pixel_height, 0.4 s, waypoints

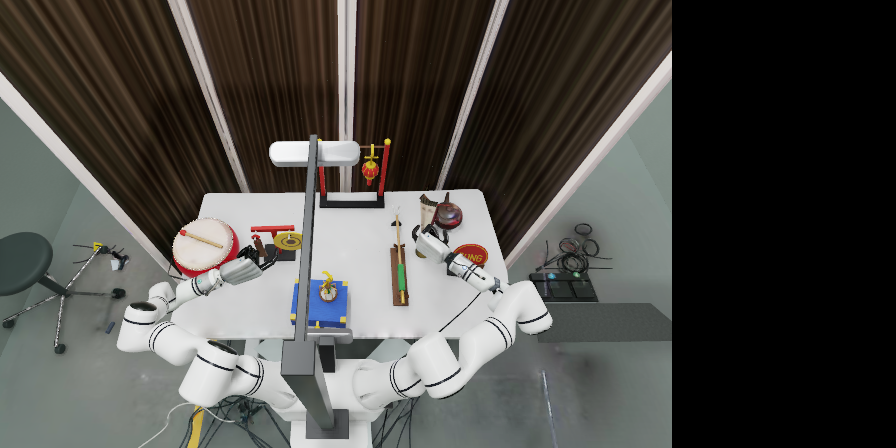R 295 1073 642, 23 51 83, -97 1 26, 74, tips -14 84 132, -26 144 148, -23 74 84, -38 78 71, -54 82 61. L -241 1003 539, 40 31 86, 89 -37 -28, 91, tips -3 76 137, 9 152 150, 15 79 82, 32 81 74, 49 84 68. Camera 1309, -2 85 53, 100 2 0

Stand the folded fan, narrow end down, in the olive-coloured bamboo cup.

R434236291500501500530t498492506i502512498 L262249306500500500504i500499500
